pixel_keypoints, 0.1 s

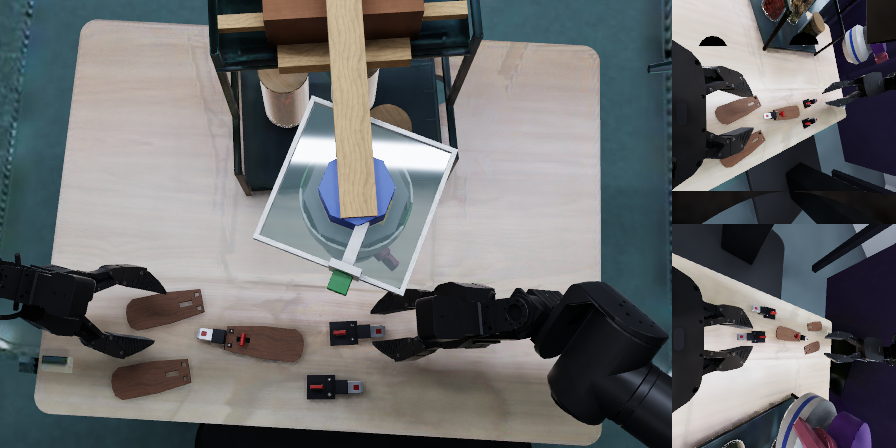R 66 140 1138, -65 19 74, -6 -98 20, 37. L -252 125 1141, 64 21 74, -22 97 -9, 64. Camera 1206, 0 -20 -98

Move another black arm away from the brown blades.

R613639500549683500546625500 L226627504302681501308590504
